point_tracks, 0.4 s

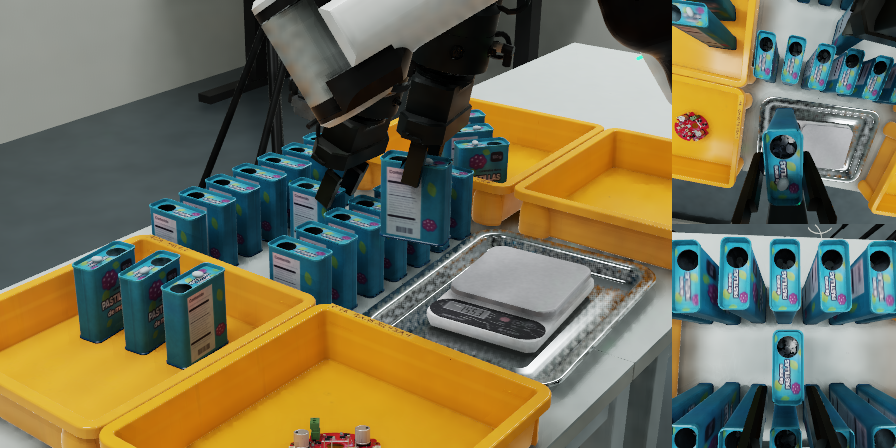R 2 -46 1498, -37 69 62, 60 -33 73, 40. L 97 -64 1272, -33 79 52, 42 -37 83, 34. Camera 668, 0 -91 -41
0: (372.4, 123.2, 1.424)
1: (323.7, 196.9, 1.476)
2: (350.4, 183.1, 1.520)
10: (461.3, 78.8, 1.209)
11: (428.6, 160.8, 1.294)
12: (411.8, 176.2, 1.250)

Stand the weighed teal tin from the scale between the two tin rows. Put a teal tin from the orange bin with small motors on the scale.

0: (372.3, 87.3, 1.405)
1: (322.9, 163.1, 1.457)
2: (350.0, 150.2, 1.501)
10: (522.7, 67.7, 1.271)
11: (474.9, 154.0, 1.332)
12: (482.8, 166.8, 1.292)
